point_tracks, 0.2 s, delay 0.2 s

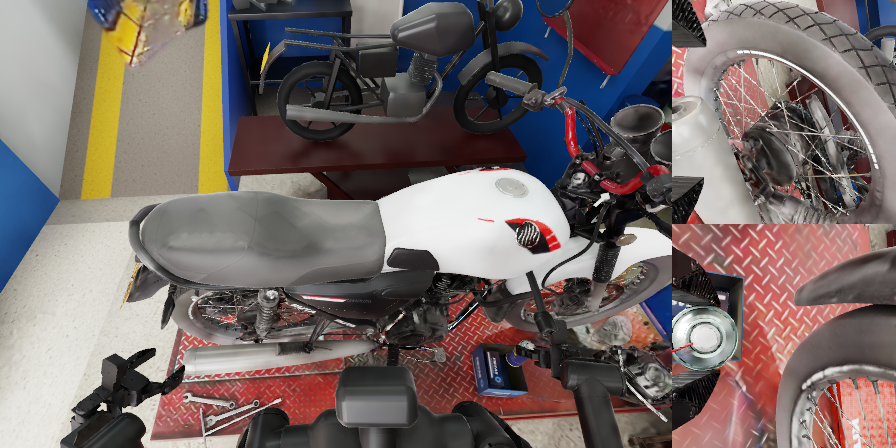R 693 453 1185, 4 16 99, 100 3 -4, 56. L -481 393 965, 36 -22 91, 90 32 -28, 105. Camera 1482, -1 -63 -78
0: (547.2, 357.1, 1.067)
1: (516.6, 348.6, 1.187)
2: (538.2, 349.6, 1.183)
10: (135.4, 384.5, 0.857)
11: (189.2, 366.9, 0.948)
12: (156.8, 348.4, 0.983)

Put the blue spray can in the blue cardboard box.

0: (543.4, 353.2, 1.088)
1: (519.3, 345.5, 1.207)
2: (529.1, 345.9, 1.206)
